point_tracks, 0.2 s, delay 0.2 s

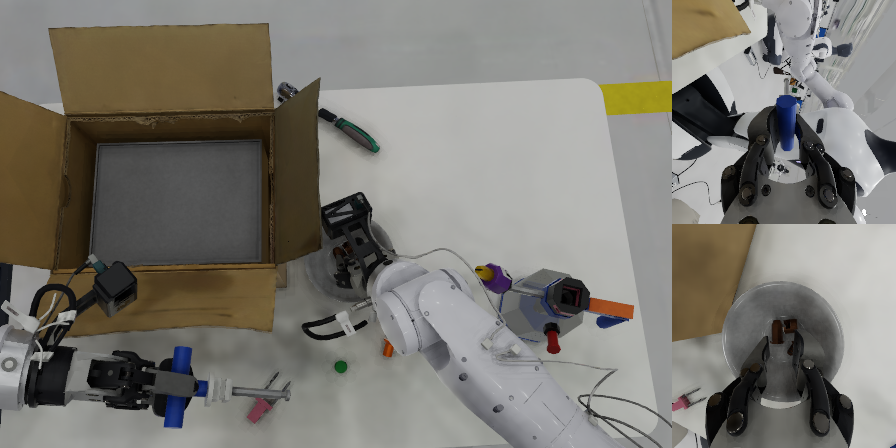R 22 50 944, -34 -22 91, 89 -38 24, 28. L -154 168 630, 96 15 25, 29 -39 -87, 19. Camera 970, 0 -25 -97
0: (382.6, 280.8, 0.834)
1: (336.5, 262.9, 0.938)
2: (364.2, 250.6, 0.950)
10: (61.6, 376.8, 0.600)
11: (187.7, 383.9, 0.613)
12: (184.8, 389.8, 0.647)

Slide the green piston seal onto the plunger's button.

0: (416.5, 312.5, 0.775)
1: (354.1, 291.6, 0.869)
2: (382.4, 276.6, 0.887)
10: (61.6, 376.7, 0.600)
11: (187.0, 385.4, 0.622)
12: (185.5, 388.4, 0.639)
